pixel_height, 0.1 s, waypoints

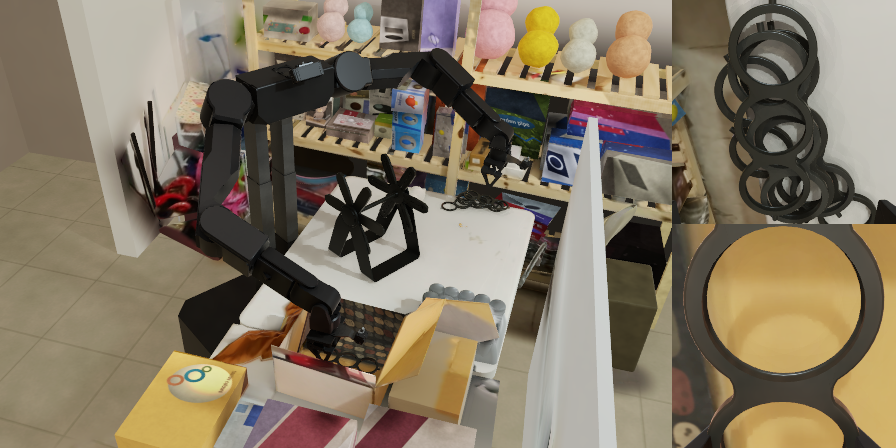R -23 1197 1171, 2 100 0, -37 0 -93, 50. L 528 1112 1898, -2 99 11, -46 8 -88, 77. Base. Camera 1233, 0 56 83, 100 0 0

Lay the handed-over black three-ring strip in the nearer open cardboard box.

R326357028500501500528 L493180111500500500501 B500500500
